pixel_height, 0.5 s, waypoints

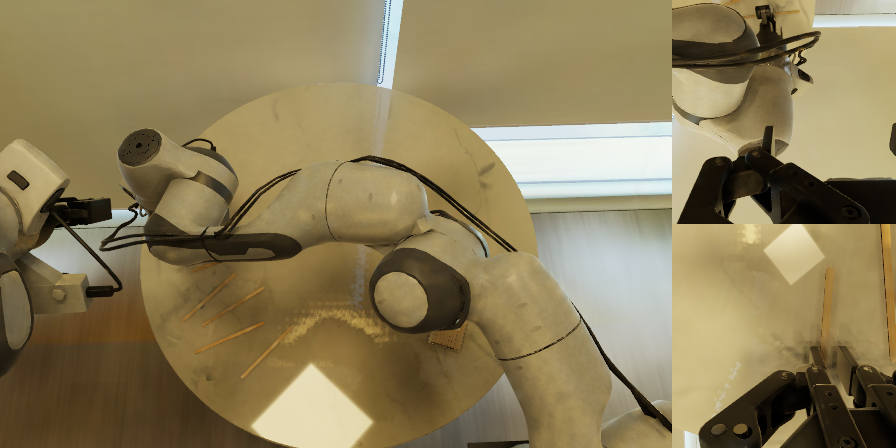R -284 1102 471, 2 100 -2, 14 -3 -99, 18. L -350 705 350, -2 85 52, -100 0 -5, 87. Camera 1117, 0 91 42, 100 0 0

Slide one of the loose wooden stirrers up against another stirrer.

R191242011502502502501 L067208411500500500501
